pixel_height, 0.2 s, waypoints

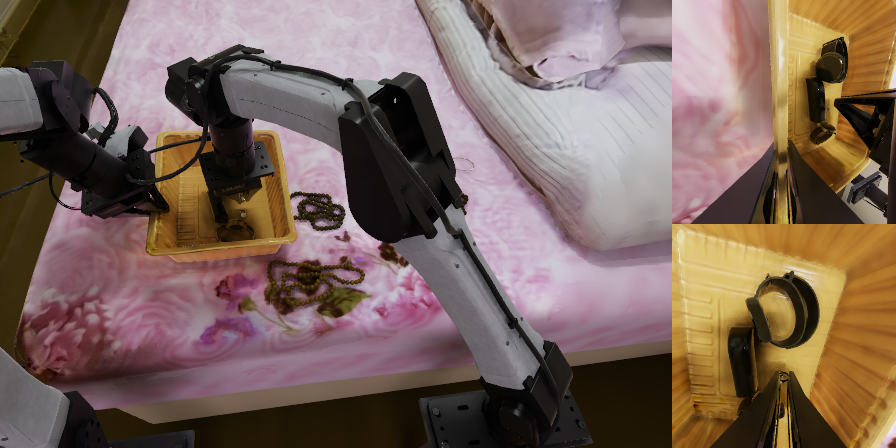R -127 512 444, -6 99 13, 92 0 40, 11. L -242 482 386, 36 90 24, 89 -40 20, 11. Camera 561, 5 79 61, 100 -7 0

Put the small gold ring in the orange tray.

R237189052504501503496 L158207079500500500496
